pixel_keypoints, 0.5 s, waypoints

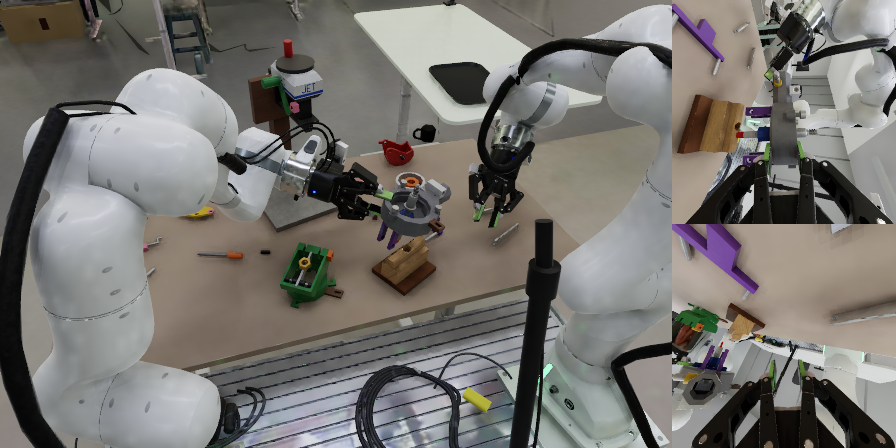R 344 -10 1118, -35 93 -10, 92 36 15, 37. L 104 -41 1013, 94 33 -7, 20 -73 -66, 41. Camera 834, 0 -75 -66

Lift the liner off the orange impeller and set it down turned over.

R664422500636486500660501500 L498461519552471520551483494
